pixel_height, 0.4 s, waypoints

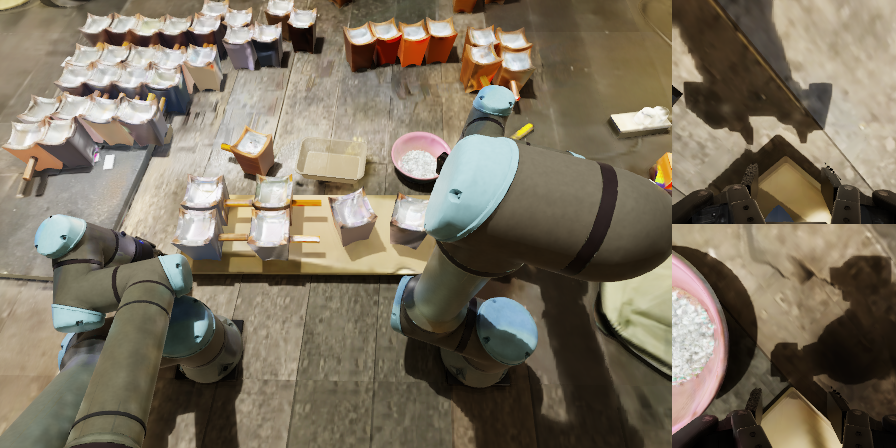R 300 869 583, -2 100 -2, 69 0 -72, 55. L -408 872 373, 23 95 23, -70 0 72, 55. Camera 937, -1 87 49, 100 1 0

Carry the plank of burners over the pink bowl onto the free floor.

R448199040500500500499 L181270035500500500501
